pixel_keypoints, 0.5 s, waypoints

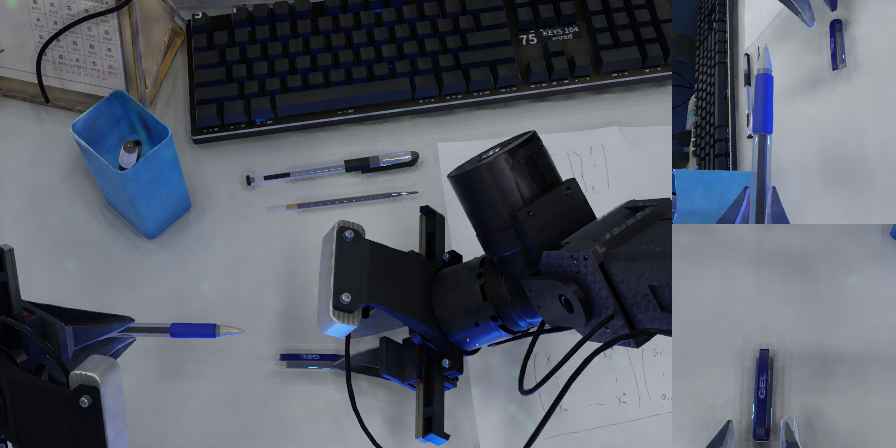R 12 91 744, -72 33 61, 6 -85 53, 23. L -150 75 689, 69 -27 67, 2 93 36, 9. Camera 715, -6 -52 -85

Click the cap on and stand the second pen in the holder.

R618629523492741521495654523 L128766500283682498281644502
